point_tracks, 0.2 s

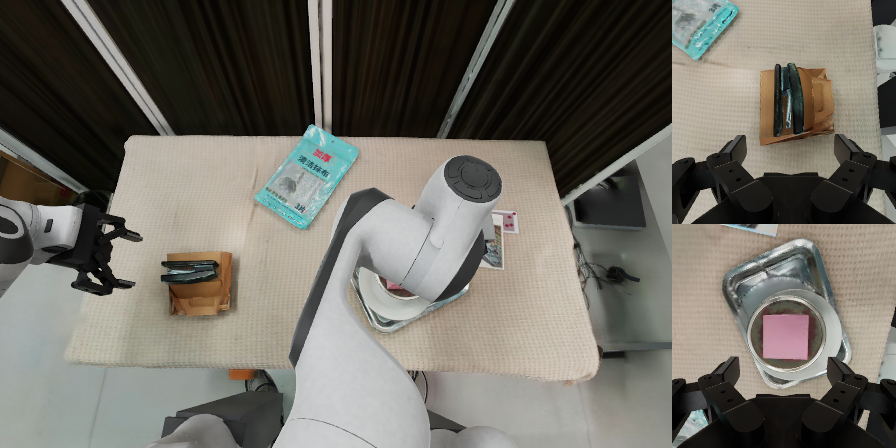R 158 61 726, 0 35 94, 5 94 -35, 85. L -399 73 713, 41 32 85, 4 93 -37, 85. Camera 877, 1 -37 -93
0: (429.3, 235.1, 0.614)
1: (411.3, 229.7, 0.744)
2: (418.1, 280.1, 0.708)
10: (70.4, 244.6, 0.611)
11: (129.1, 287.6, 0.694)
12: (137.8, 236.2, 0.733)

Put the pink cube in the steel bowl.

0: (431.2, 235.0, 0.611)
1: (413.0, 230.5, 0.742)
2: (419.3, 281.1, 0.703)
10: (70.4, 244.6, 0.611)
11: (129.1, 287.6, 0.694)
12: (137.9, 236.3, 0.733)
